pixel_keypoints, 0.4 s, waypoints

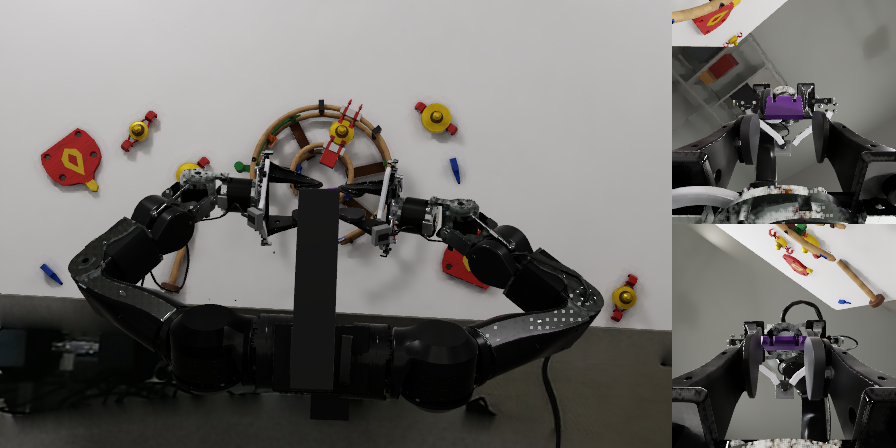R 12 -38 1377, -94 -20 29, -5 90 44, 36. L -36 -37 1372, 100 4 2, 5 -89 -46, 51. Camera 1560, 0 -15 -99

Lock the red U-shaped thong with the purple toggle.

R577487500507457506507473494 L415463501488436500487498501
